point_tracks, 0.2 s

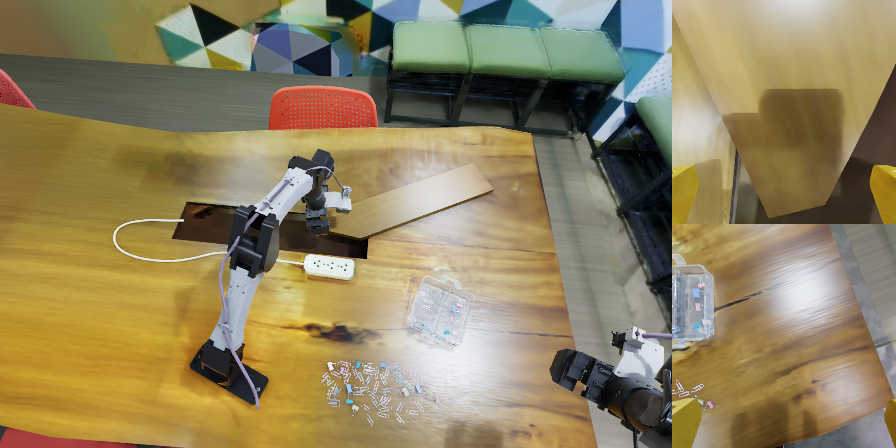R 446 267 606, 20 11 97, 89 39 -22, 94. L -43 -24 1094, 16 47 87, 5 87 -49, 89. Camera 968, 0 -52 -86
0: (638.7, 405.5, 0.489)
1: (559.8, 362.2, 0.619)
2: (629.4, 394.5, 0.594)
10: (313.9, 195.5, 0.990)
11: (322.9, 231.8, 1.067)
12: (321.7, 201.6, 1.120)

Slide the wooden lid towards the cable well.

0: (638.7, 405.7, 0.489)
1: (559.7, 362.3, 0.619)
2: (629.4, 394.4, 0.594)
10: (314.1, 197.5, 0.998)
11: (322.8, 234.0, 1.074)
12: (321.6, 203.9, 1.129)
